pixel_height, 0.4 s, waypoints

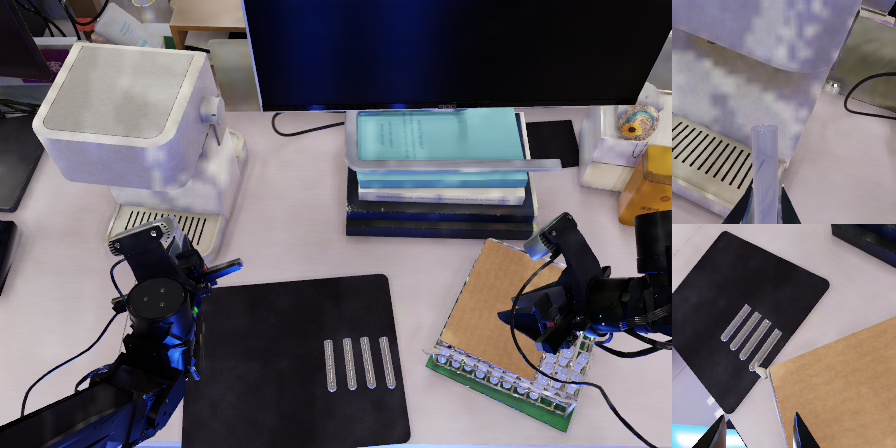R 179 681 322, -71 64 30, 63 37 68, 31. L -227 714 438, -11 26 96, 95 -25 18, 10. Camera 866, -3 84 55, 100 4 0

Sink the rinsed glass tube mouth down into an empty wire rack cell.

R477309189496516521501 L207260153477486491495
